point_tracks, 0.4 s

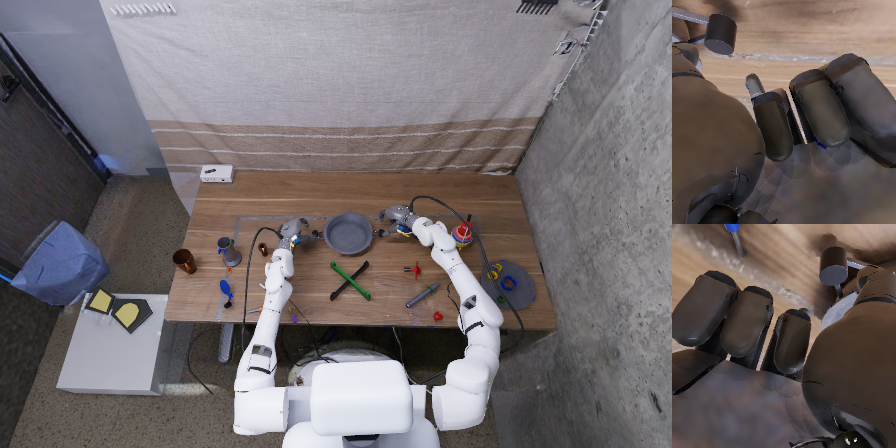R 198 15 1561, -25 52 82, 1 85 -53, 56, tips -55 -132 234, -55 -198 235, -22 -142 136, 2 -144 130, 17 -149 127. L -105 34 1561, 44 25 86, -51 -72 47, 47, tips -77 141 216, -75 197 217, -40 150 120, -16 154 117, 1 158 112. Camera 1402, -2 -54 -84
0: (395.7, 211.7, 1.462)
1: (384.0, 219.9, 1.581)
2: (385.4, 235.8, 1.540)
3: (-0.055, -0.132, 0.234)
4: (-0.055, -0.198, 0.235)
5: (-0.022, -0.142, 0.136)
6: (0.002, -0.144, 0.130)
7: (0.017, -0.149, 0.127)
10: (294.4, 225.0, 1.457)
11: (306.3, 226.3, 1.577)
12: (314.2, 238.4, 1.545)
13: (-0.077, 0.141, 0.216)
14: (-0.075, 0.197, 0.217)
15: (-0.040, 0.150, 0.120)
16: (-0.016, 0.154, 0.117)
17: (0.001, 0.158, 0.112)

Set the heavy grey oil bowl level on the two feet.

0: (394.1, 215.0, 1.479)
1: (382.7, 224.0, 1.595)
2: (384.0, 237.7, 1.560)
3: (-0.053, -0.137, 0.234)
4: (-0.053, -0.193, 0.234)
10: (296.9, 226.2, 1.474)
11: (308.4, 227.2, 1.594)
12: (316.5, 239.5, 1.561)
